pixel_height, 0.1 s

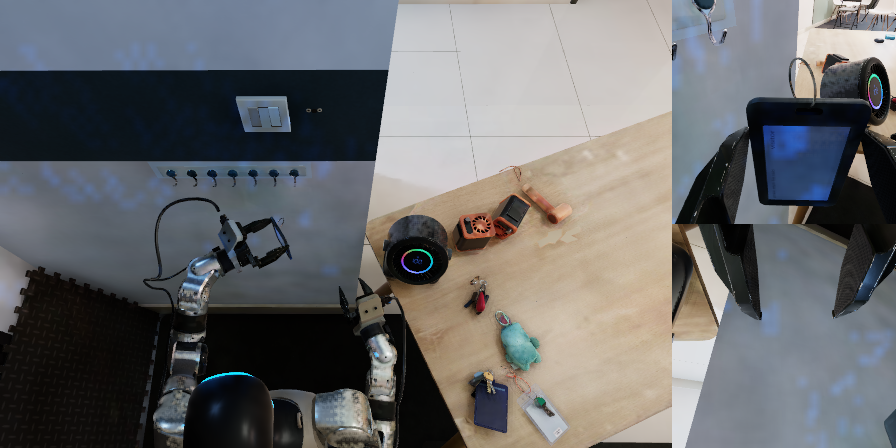R 29 991 340, -38 8 92, -93 -4 -38, 45. L -132 882 420, 87 2 49, 49 -2 -87, 68. Camera 1121, -1 89 45, 100 1 0

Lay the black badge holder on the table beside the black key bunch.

R333280152511493504499 L276234242501500499459
